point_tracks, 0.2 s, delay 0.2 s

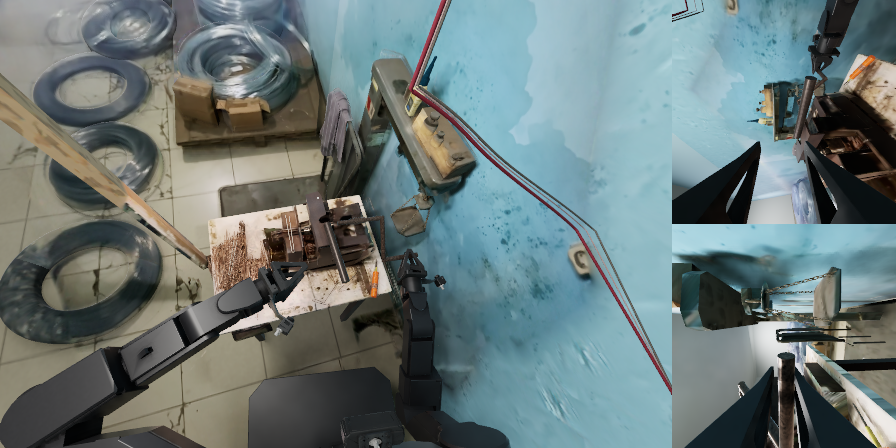R 233 96 961, 1 -86 51, -11 51 85, 21. L -81 108 684, 81 -37 46, -23 52 82, 49. Base. Camera 982, 12 -45 -88
0: (412.9, 290.0, 0.899)
1: (410.5, 251.0, 0.944)
2: (406.4, 256.4, 0.978)
10: (251.5, 296.5, 0.628)
11: (298.6, 276.9, 0.712)
12: (302.7, 265.1, 0.655)
base: (0.000, 0.000, 0.000)

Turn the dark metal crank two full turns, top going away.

0: (420.4, 295.8, 0.851)
1: (418.5, 254.4, 0.895)
2: (413.8, 260.1, 0.930)
10: (251.5, 296.5, 0.628)
11: (298.5, 277.0, 0.713)
12: (302.7, 265.0, 0.655)
base: (0.000, 0.000, -0.001)
